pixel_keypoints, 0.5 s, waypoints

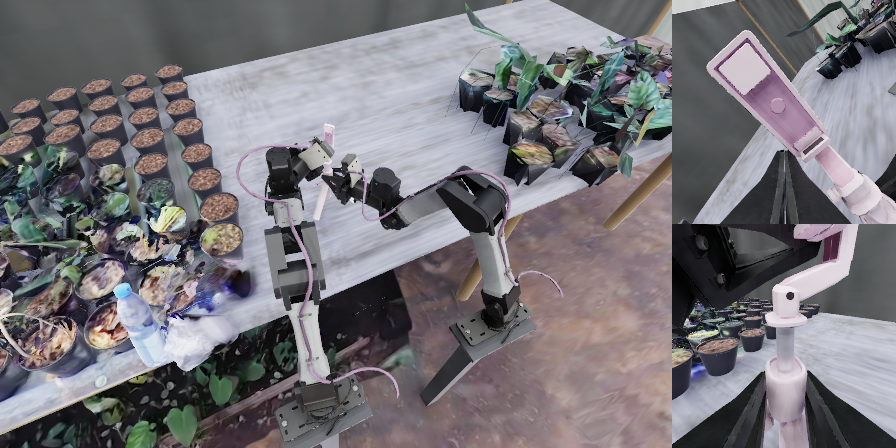R -21 -143 1034, -84 -45 30, 54 -68 50, 27. L -45 -216 976, 52 -68 51, 65 71 28, 0. Camera 1821, 0 -61 -79

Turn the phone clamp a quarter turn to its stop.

R528453503491431511495425498 L452421495480386494475377494
